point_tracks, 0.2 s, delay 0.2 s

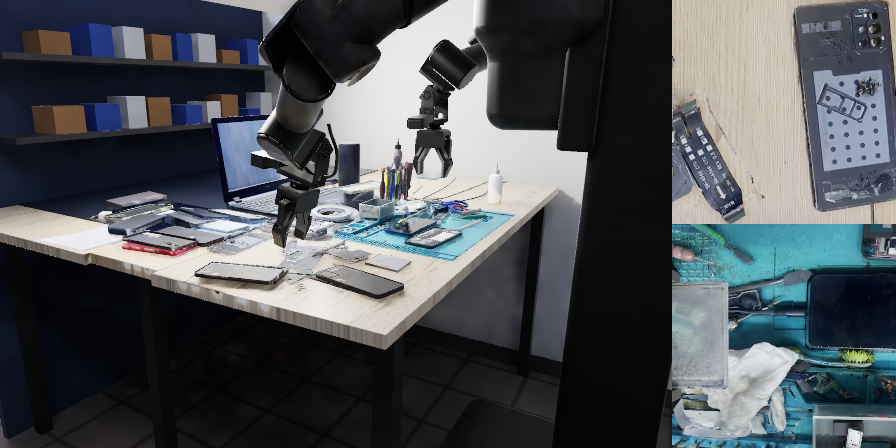R 267 -140 1427, 1 97 25, -84 -13 53, 63. L -100 30 1118, -20 89 41, 56 -23 79, 59. Camera 352, 0 -97 -26
0: (433.9, 129.8, 1.396)
1: (446.5, 174.9, 1.405)
2: (418.2, 172.5, 1.449)
10: (299.6, 187.1, 1.069)
11: (301.4, 233.4, 1.149)
12: (278.4, 242.7, 1.087)

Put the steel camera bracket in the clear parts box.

0: (433.9, 129.8, 1.396)
1: (445.7, 174.8, 1.406)
2: (418.9, 172.5, 1.447)
10: (297.4, 189.8, 1.074)
11: (299.4, 235.7, 1.154)
12: (276.2, 245.2, 1.091)
